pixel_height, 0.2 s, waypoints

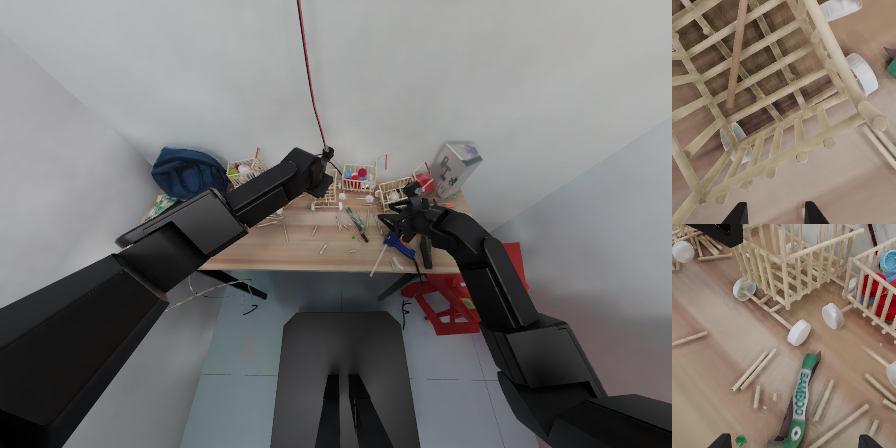R 137 429 279, -62 50 61, 70 -1 72, 46. L -58 476 389, 11 95 29, 87 6 -49, 21. Base. Camera 608, 0 87 49, 100 0 0

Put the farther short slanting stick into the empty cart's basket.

R387212178500500500501 L317206108506492495501
